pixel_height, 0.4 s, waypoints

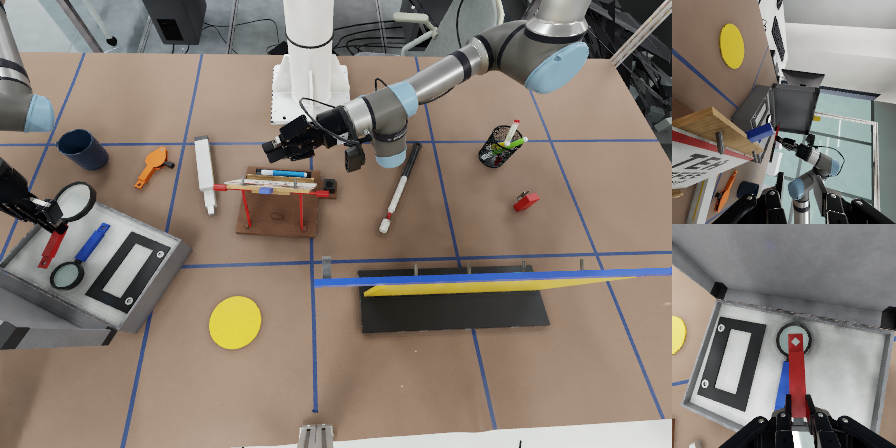R -588 659 277, 14 97 -22, -98 17 14, 20. L -111 538 405, -91 13 -39, -6 -98 -19, 40. Camera 804, 4 91 41, 100 -5 0

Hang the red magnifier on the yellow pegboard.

R111197211509477439480 L259150304474511510499
